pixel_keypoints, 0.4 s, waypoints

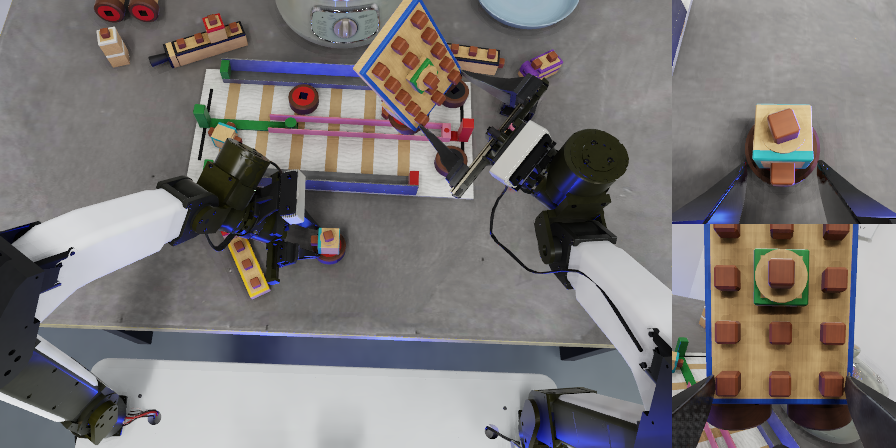R 136 -147 652, -75 -62 25, 60 -79 -13, 77. L -35 25 802, 67 29 69, -1 93 -38, 40. Camera 795, -1 -35 -94

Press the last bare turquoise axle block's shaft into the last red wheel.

R690408499595349496625294504 L398461456460530464463477462
